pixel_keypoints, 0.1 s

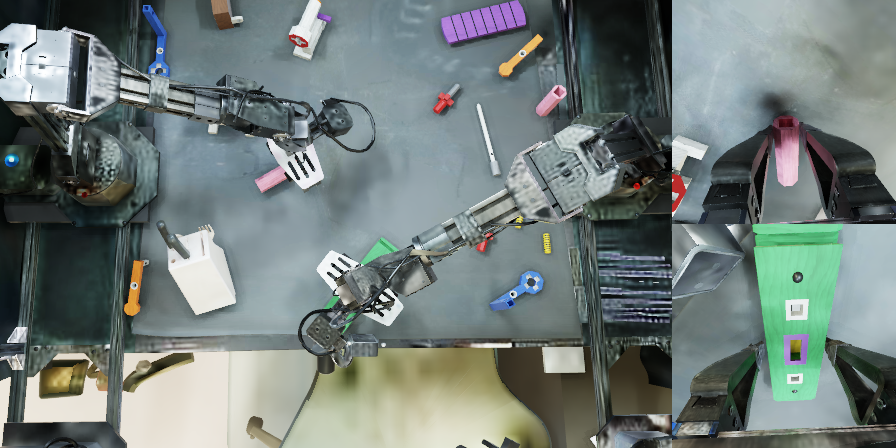R 47 112 1016, 4 13 99, -78 -62 11, 62. L -81 -108 1049, 3 19 98, 51 84 -18, 24. Camera 1039, -1 -18 -98

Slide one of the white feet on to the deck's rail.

R526589500544614500507570500 L450384511459421512454409508
